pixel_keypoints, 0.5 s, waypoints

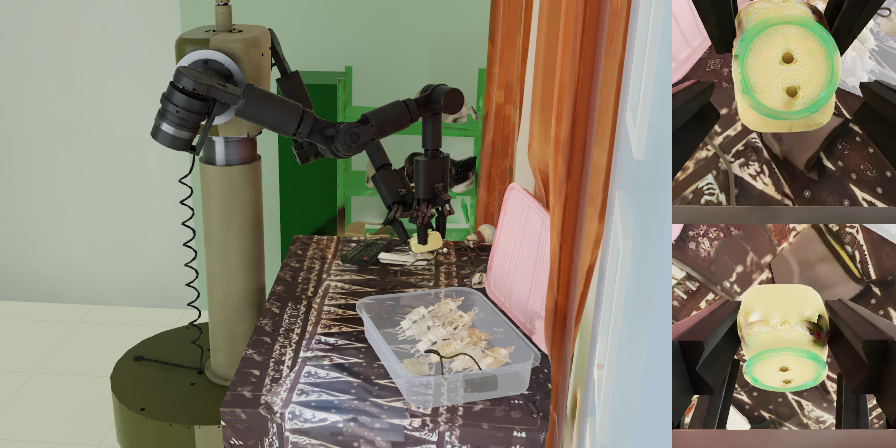R 231 32 1941, 3 95 30, -77 21 -61, 49. L 206 40 1971, 38 83 -42, -80 7 -59, 77. Base. Camera 864, 0 -94 -34

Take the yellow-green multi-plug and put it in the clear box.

R596448498604516497587524499 L561451507566511507596506509 B500500500
